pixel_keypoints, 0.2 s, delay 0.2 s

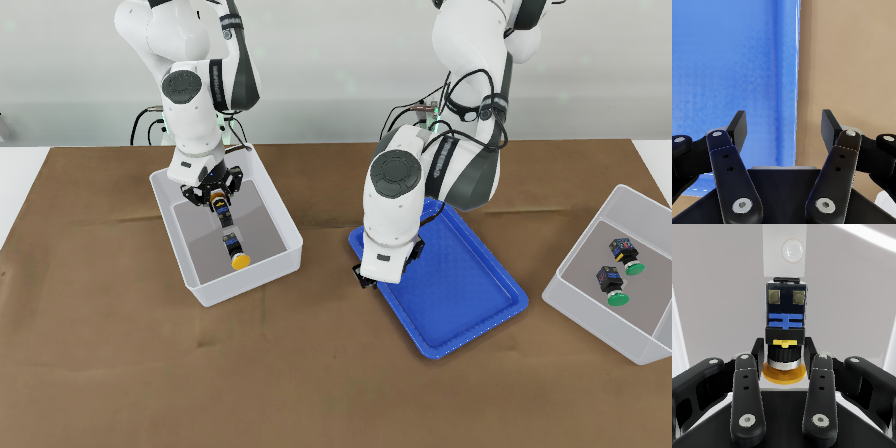R -275 -49 1060, -2 56 83, -89 37 -27, 39. L 102 104 892, 7 50 86, -87 45 -19, 64. Camera 874, 2 -57 -82

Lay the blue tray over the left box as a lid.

R373421500399463502368480497 L551545500532600501570569499
